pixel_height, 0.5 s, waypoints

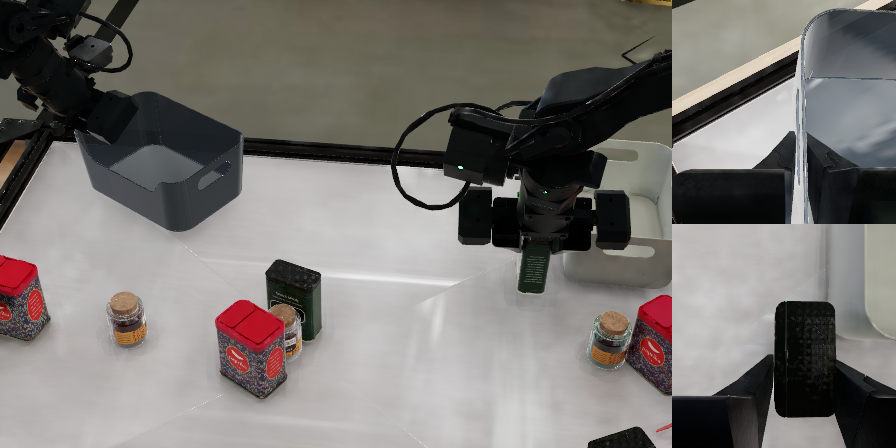R 226 741 850, 9 91 41, 99 -5 -11, 32. L -303 751 1092, 36 87 34, 78 -8 -62, 2. Camera 817, 0 64 77, 100 0 0

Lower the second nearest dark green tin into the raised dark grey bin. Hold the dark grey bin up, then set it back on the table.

R541204137500500501468 L102101114501500500498
